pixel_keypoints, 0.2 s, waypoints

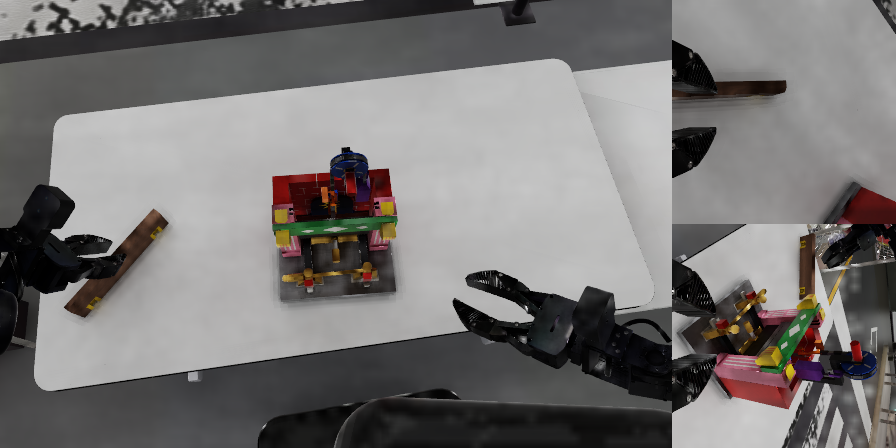R 201 108 724, -74 -29 61, 55 -78 30, 33. L -399 53 842, 29 -3 96, 77 60 -21, 31. Camera 925, 0 -36 -93

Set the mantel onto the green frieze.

R710655500622629499639582501 L212560512281561509259533510
